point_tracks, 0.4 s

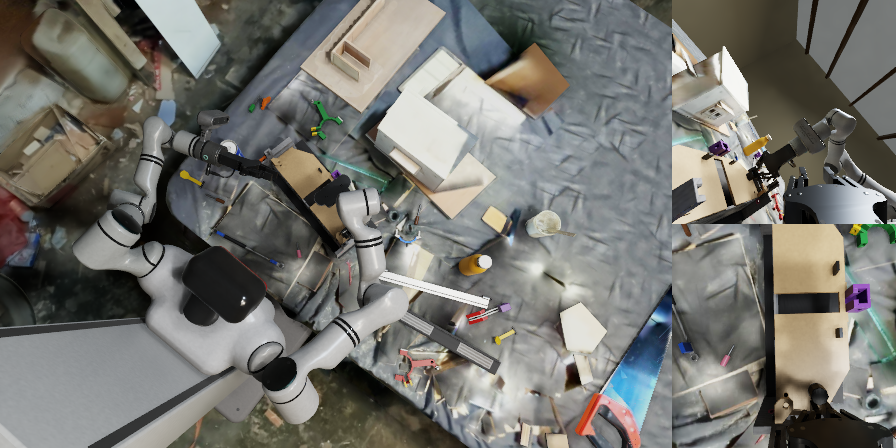R 53 13 1242, 0 18 98, 78 -62 11, 11. L -169 -125 1130, 92 36 -17, -28 29 -91, 29. Camera 1321, 0 -17 -98
0: (357.1, 220.8, 1.124)
1: (350.8, 232.2, 1.240)
2: (359.4, 225.3, 1.244)
10: (227.4, 158.7, 1.150)
11: (265.0, 176.4, 1.108)
12: (273.1, 172.7, 1.153)

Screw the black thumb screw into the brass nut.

0: (357.0, 220.7, 1.123)
1: (347.5, 234.8, 1.238)
2: (362.5, 222.7, 1.244)
10: (227.5, 158.6, 1.150)
11: (265.0, 176.4, 1.108)
12: (273.1, 172.7, 1.153)
